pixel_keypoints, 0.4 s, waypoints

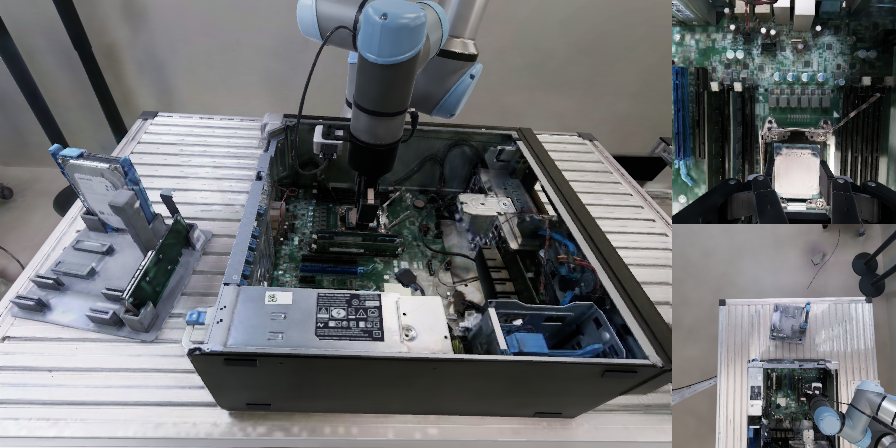R 47 -16 621, -6 69 72, 2 -73 69, 45. Camera 476, 6 -69 -72

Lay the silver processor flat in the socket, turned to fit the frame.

R535406502526495525525480481
